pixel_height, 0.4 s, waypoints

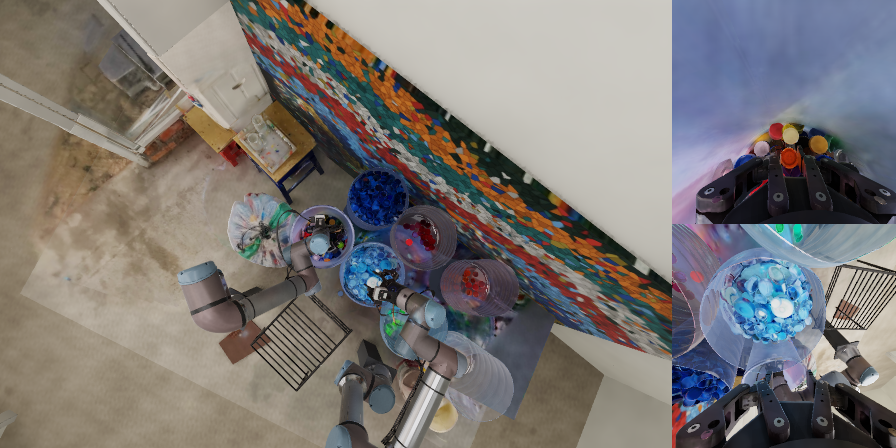R 134 1200 -109, -57 77 29, -59 -13 -79, 55. L -71 1488 124, -2 95 32, 100 0 4, 28. Camera 1569, 0 100 9, 100 0 0

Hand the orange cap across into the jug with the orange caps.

R345253358512495528499 L323231213460521469472
